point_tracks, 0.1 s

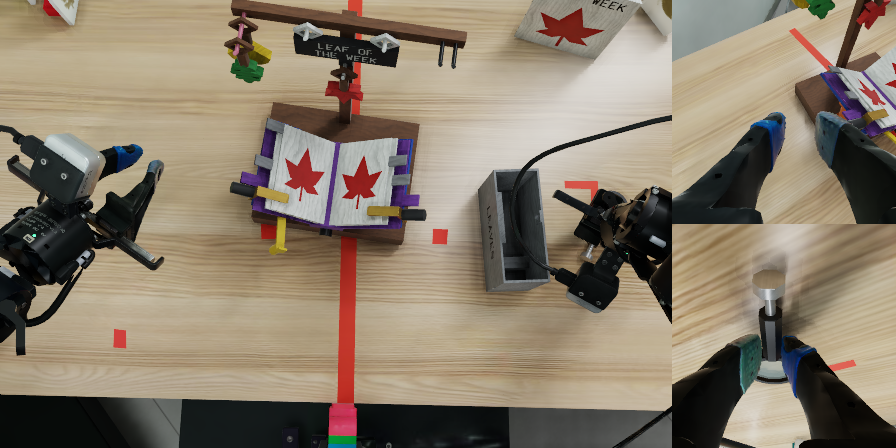R 334 5 828, 13 1 99, -87 -48 12, 11. L -184 -61 635, 50 -63 59, 83 55 -11, 20. Camera 822, 0 -22 -98
0: (632.0, 228.2, 0.709)
1: (613.0, 234.3, 0.826)
2: (590.2, 222.4, 0.830)
10: (51.7, 241.1, 0.564)
11: (162.0, 171.8, 0.633)
12: (129.2, 149.6, 0.638)

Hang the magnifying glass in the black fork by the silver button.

0: (633.3, 228.7, 0.708)
1: (609.9, 232.4, 0.826)
2: (595.3, 224.8, 0.828)
10: (51.7, 240.9, 0.564)
11: (162.1, 171.8, 0.633)
12: (128.9, 149.3, 0.638)
